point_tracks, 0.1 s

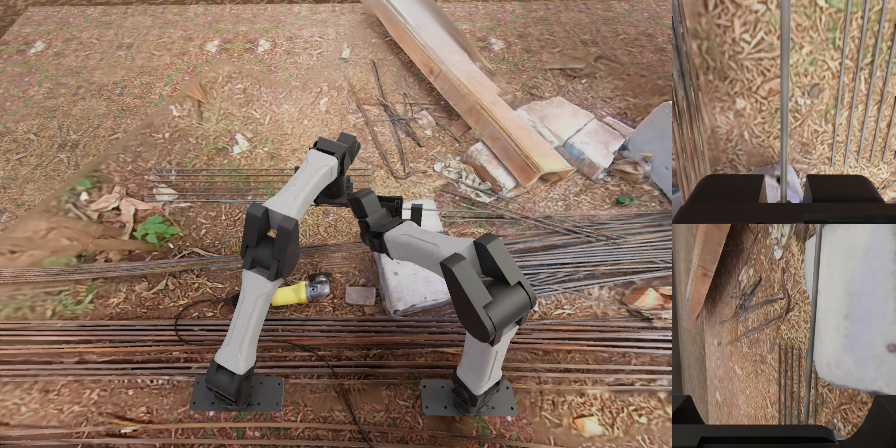R 85 -51 935, 25 -37 89, 1 92 38, 46. L 36 -53 975, -1 38 93, 2 -92 38, 3. Camera 959, -2 -52 -85
0: (359.4, 221.2, 0.828)
1: (368.4, 192.9, 0.923)
2: (367.9, 216.2, 0.948)
10: (351.3, 183.9, 0.863)
11: (349.0, 201.1, 0.979)
12: (349.0, 208.8, 0.970)

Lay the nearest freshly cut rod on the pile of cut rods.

0: (359.0, 221.2, 0.829)
1: (368.1, 192.9, 0.923)
2: (367.6, 216.1, 0.948)
10: (351.3, 178.9, 0.847)
11: (350.0, 196.0, 0.963)
12: (350.0, 202.7, 0.956)
